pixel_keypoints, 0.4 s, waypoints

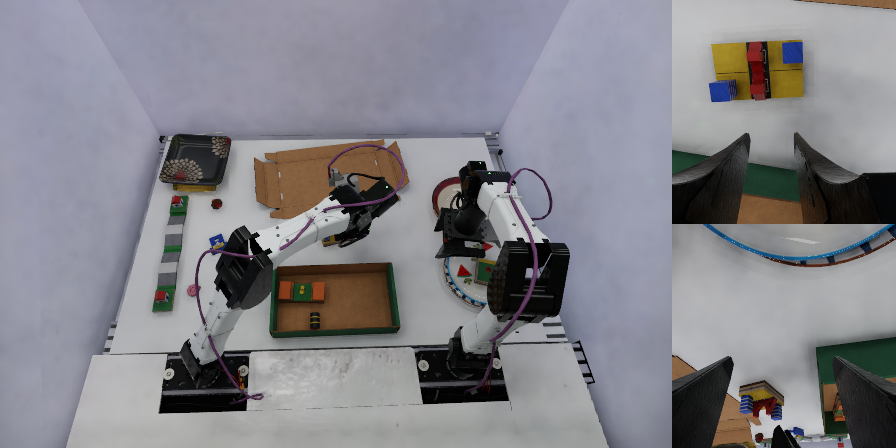R 274 47 962, -3 54 84, -13 83 -54, 78. L 28 17 984, -14 -5 99, 97 -20 13, 35. Camera 953, 1 -51 -86

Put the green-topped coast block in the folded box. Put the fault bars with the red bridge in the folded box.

R641505483629517486629570482 L525491527525479523503487521
